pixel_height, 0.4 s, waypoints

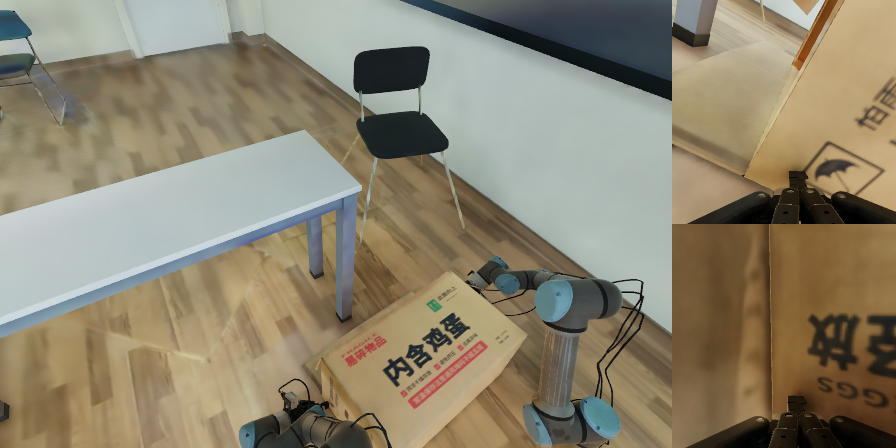R 471 1394 915, -69 63 -34, -51 -77 -38, 0. L -39 1402 528, 76 45 47, 64 -43 -64, 0. Camera 1442, 0 69 72, 100 0 0

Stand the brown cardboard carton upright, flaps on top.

R445308077501500499501 L325401070501500499500
